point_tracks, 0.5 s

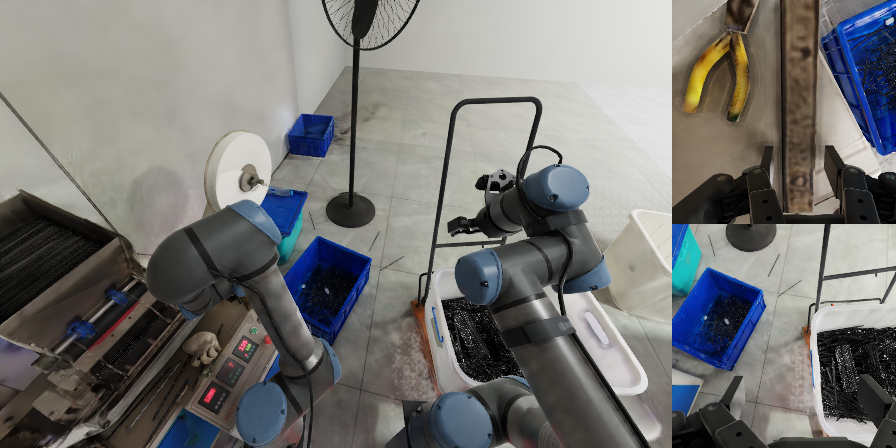R 348 26 716, 2 27 96, 100 4 -4, 88. L -377 303 1132, 0 69 72, 79 -44 42, 42. Camera 1648, -1 -70 -72
0: (494.4, 221.2, 0.600)
1: (448.9, 233.0, 0.718)
2: (490.9, 234.9, 0.714)
10: (236.8, 281.7, 1.045)
11: (251.4, 293.3, 1.145)
12: (237.3, 301.8, 1.118)

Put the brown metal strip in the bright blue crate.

10: (237.0, 282.1, 1.046)
11: (251.6, 293.8, 1.145)
12: (237.6, 302.2, 1.119)
